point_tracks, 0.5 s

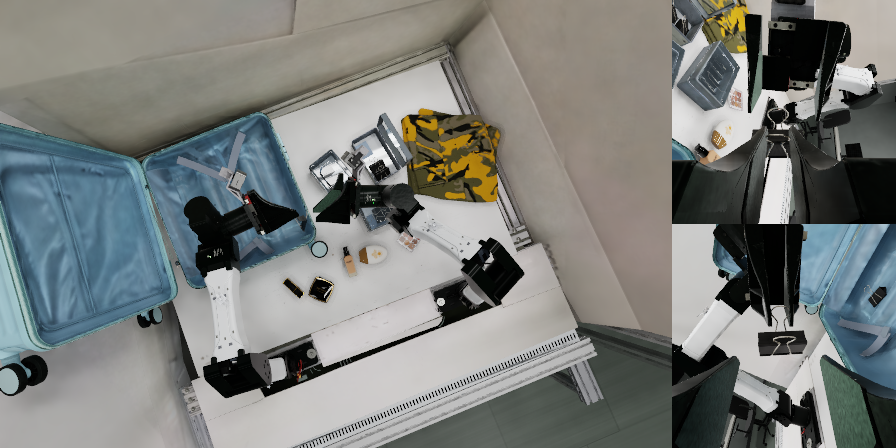R -38 -31 793, -99 3 -16, -16 -31 94, 74. L -111 -28 784, 89 -44 13, 26 25 -93, 19. Camera 1061, 0 -8 -100
0: (367.8, 210.2, 0.811)
1: (322.7, 216.8, 0.749)
2: (318.4, 206.2, 0.836)
10: (244.8, 234.2, 0.769)
11: (291.6, 214.4, 0.766)
12: (289.6, 210.8, 0.802)

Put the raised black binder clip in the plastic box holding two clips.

0: (357.2, 210.9, 0.811)
1: (311.0, 216.8, 0.748)
2: (308.1, 206.0, 0.836)
10: (244.8, 234.3, 0.769)
11: (291.2, 213.7, 0.772)
12: (289.9, 211.4, 0.796)
